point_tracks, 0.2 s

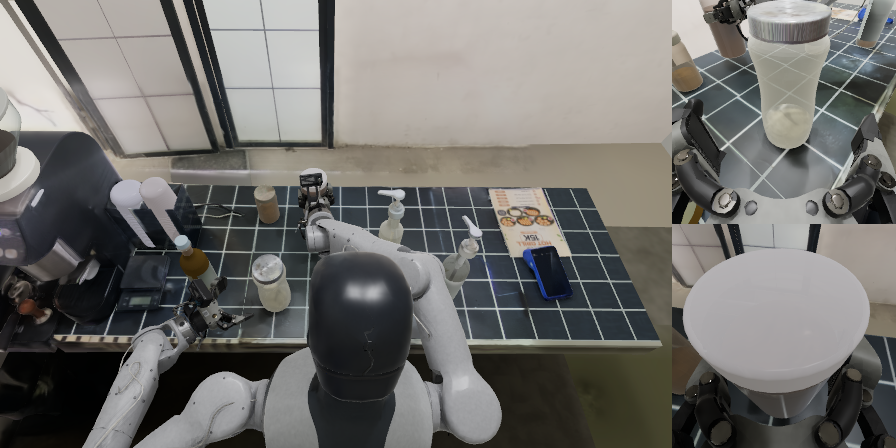R -74 -117 1268, -17 -65 74, 99 -13 11, 95. L -258 194 1034, 77 -48 43, 64 64 -43, 121. Camera 1117, 1 -57 -82
0: (318.7, 211.4, 1.179)
1: (296.9, 191.2, 1.262)
2: (330.8, 187.1, 1.274)
10: (201.4, 320.9, 0.982)
11: (255.9, 314.2, 1.004)
12: (228.5, 277.2, 1.064)

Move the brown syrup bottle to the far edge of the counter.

0: (323.2, 205.9, 1.137)
1: (302.1, 184.8, 1.220)
2: (333.8, 181.1, 1.231)
10: (201.5, 320.8, 0.982)
11: (255.9, 314.2, 1.004)
12: (228.5, 277.2, 1.065)
